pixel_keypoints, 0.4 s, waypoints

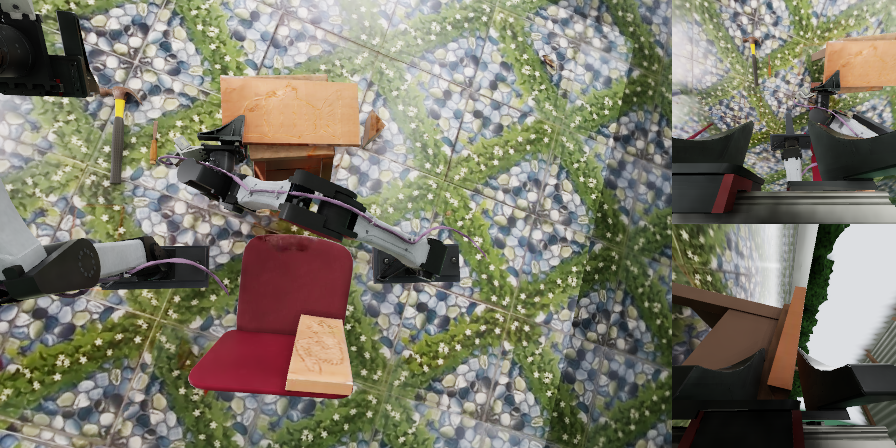R -239 -246 872, -2 -95 32, 11 -32 -94, 50. L -408 -208 513, -14 -38 92, 99 0 15, 87. Camera 865, 14 -11 -98

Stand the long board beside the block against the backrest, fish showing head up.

R400414492402354467401346521 L165291500265293500185287500
